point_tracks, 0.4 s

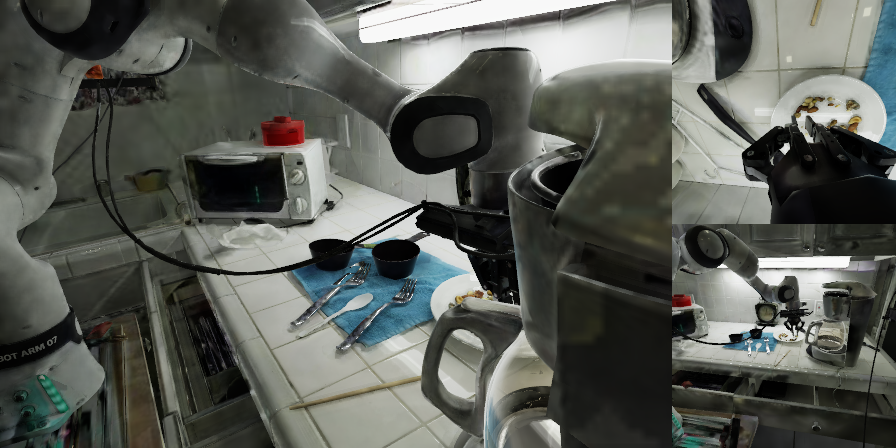R 247 128 540, 18 94 30, -44 -19 88, 22. Camera 374, -7 -93 -36
0: (509.7, 236.4, 0.504)
1: (527.3, 322.8, 0.522)
2: (501.5, 310.6, 0.559)

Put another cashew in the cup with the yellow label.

0: (514.0, 245.3, 0.506)
1: (531.4, 331.3, 0.523)
2: (505.4, 318.6, 0.560)
